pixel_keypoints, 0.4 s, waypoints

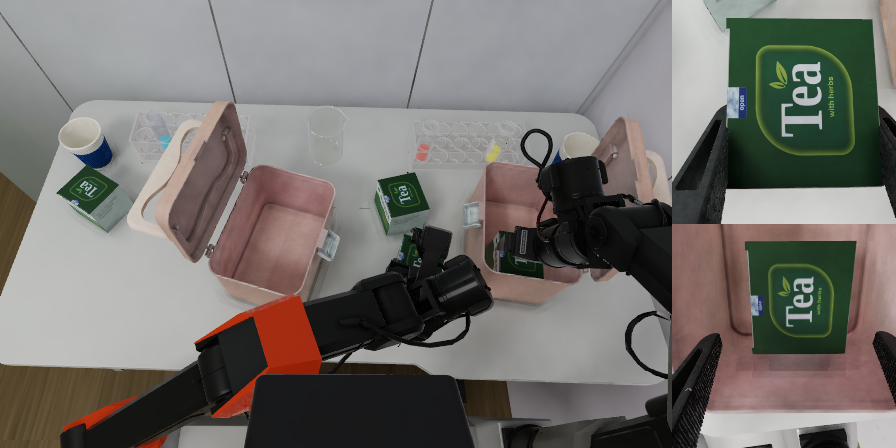R 310 47 710, 4 14 99, 99 14 -6, 86. L 135 79 739, 19 -30 93, 95 28 -11, 70. Camera 776, 2 -46 -89

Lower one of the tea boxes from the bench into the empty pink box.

R690481467617494466692491481 L529530391571514405518491416
